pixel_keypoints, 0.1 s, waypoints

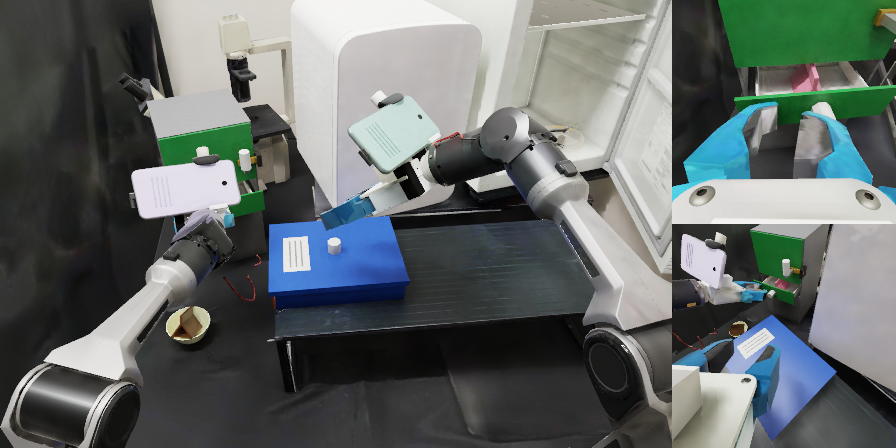R 10 -19 754, -64 18 75, 61 -48 63, 52. L -260 -13 933, -24 -19 95, 96 -19 20, 24. Camera 744, -1 -79 -61

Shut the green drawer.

R562457500491499498520466502 L363489537377470533352476532
